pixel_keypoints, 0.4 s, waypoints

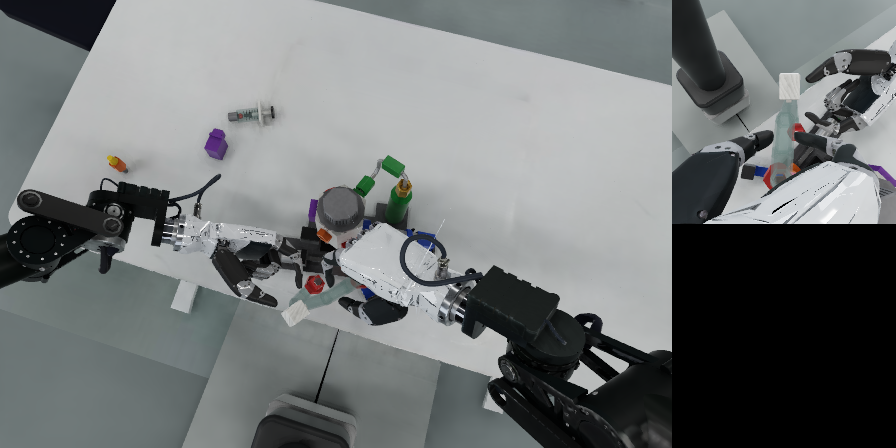R -1 86 574, -53 41 74, -57 -82 5, 17, tips -1 107 196, -2 158 204, -11 117 143, -31 122 144, -48 129 144. L -69 92 631, 68 67 -30, 69 -44 57, 38, tips 26 98 198, 28 165 207, 31 119 145, 50 121 142, 66 128 140. Camera 760, -2 -27 -96

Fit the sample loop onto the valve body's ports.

R559552500504613501495593499t500500500 L392502497463572499427608494t500500500i500500500r500500500
